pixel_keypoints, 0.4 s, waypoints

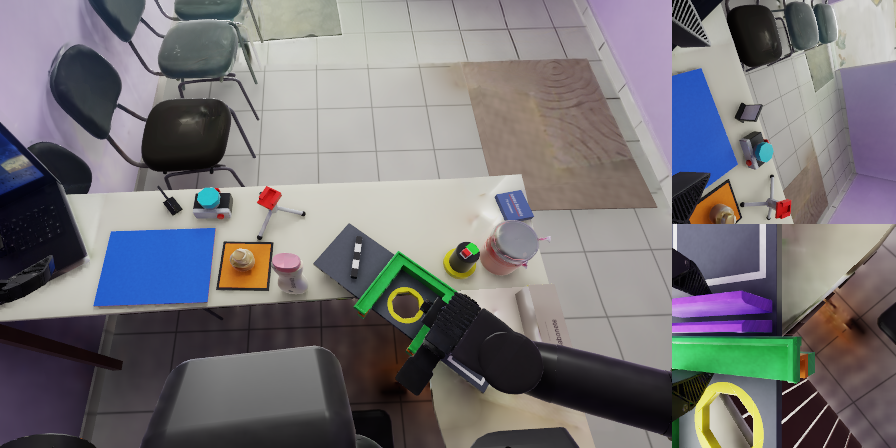R 229 201 847, 22 18 96, -78 -56 28, 57. L -520 40 696, 29 -42 86, 93 32 -16, 103. Camera 919, 0 -45 -89

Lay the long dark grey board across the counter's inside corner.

R608655530613659533599643519
